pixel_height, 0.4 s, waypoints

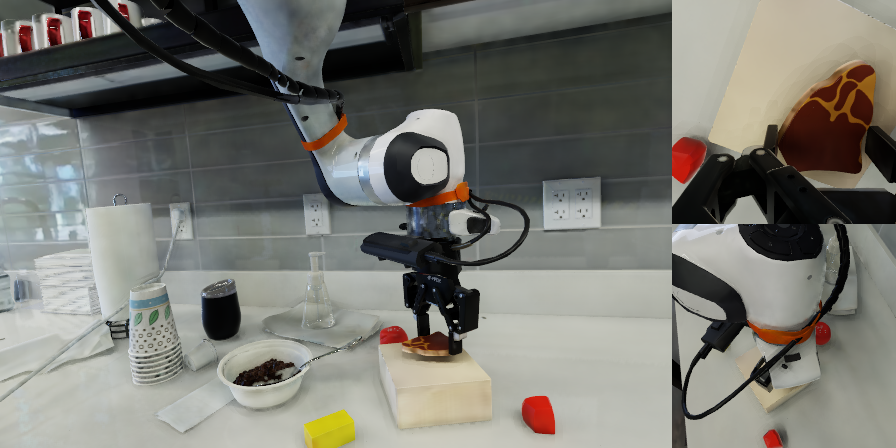R 144 250 518, -1 100 0, -44 0 90, 63. Camera 333, -1 11 99, 100 7 0

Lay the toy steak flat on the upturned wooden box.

R436349079500500499460
